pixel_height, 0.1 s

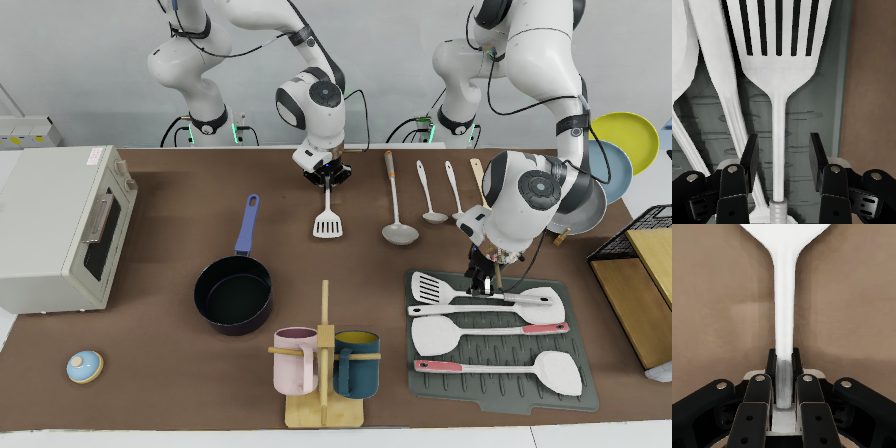R -3 863 736, 2 100 7, -100 2 -2, 13. L 331 815 415, -1 100 1, 11 -1 99, 41. Camera 883, 2 82 58, 100 -2 0

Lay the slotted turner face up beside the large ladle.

R326189016498499502488 L474285069499501500501
